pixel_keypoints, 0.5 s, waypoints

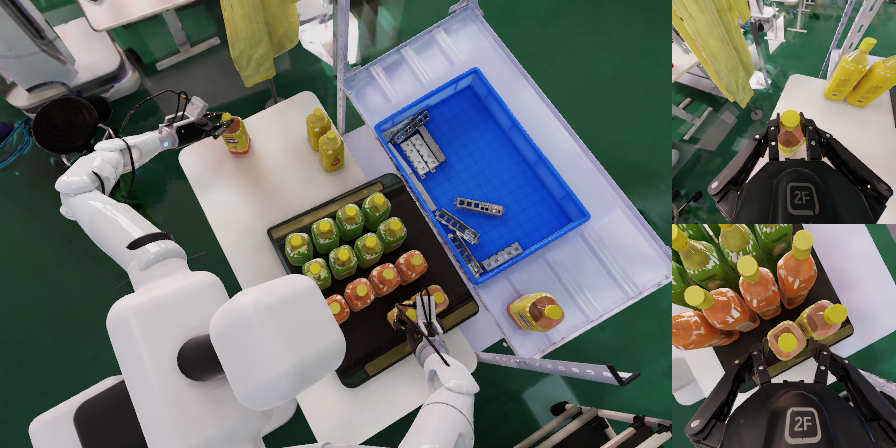R 217 257 1174, -1 -16 99, 100 -2 1, 64. L -364 -357 1392, 53 -44 73, 76 63 -18, 31. Camera 1446, 0 -27 -96

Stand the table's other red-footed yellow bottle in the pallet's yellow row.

R585663501559637500592636501 L365356499395345501391340497
